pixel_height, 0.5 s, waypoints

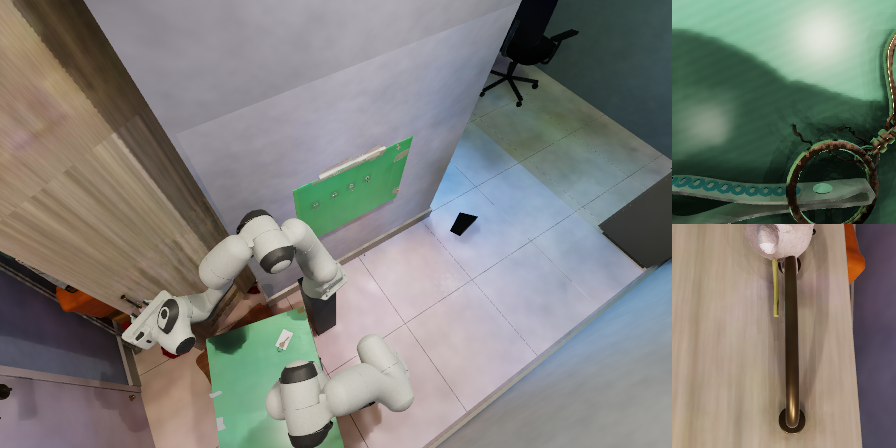R -719 1211 344, -82 27 50, -52 1 -85, 44. L -153 1639 124, 6 98 19, -100 4 8, 67. Camera 1671, 0 86 50, 100 0 0

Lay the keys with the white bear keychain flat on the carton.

R139310458500500500500 L302386032500500500503
